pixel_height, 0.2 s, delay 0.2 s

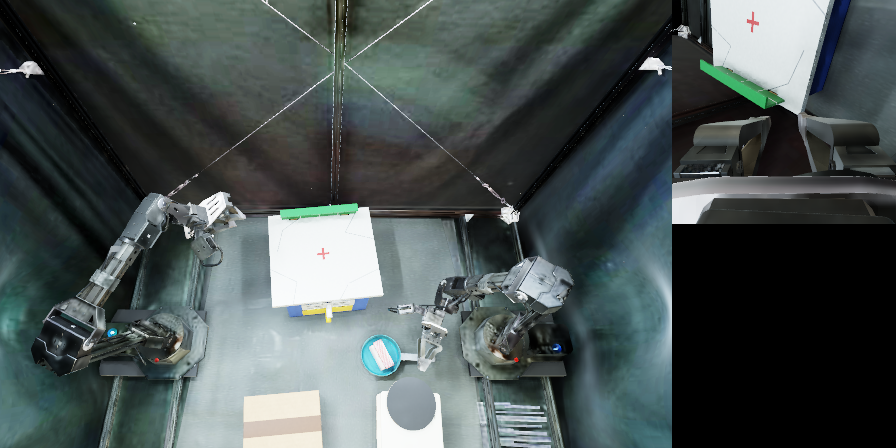R 244 1115 147, -42 21 -88, -10 -98 -19, 37. L -232 939 476, 61 77 19, -73 64 -25, 23. Camera 1238, 2 90 45, 100 -2 0

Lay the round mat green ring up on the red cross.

R423369121500499501499 L239218306502500499501
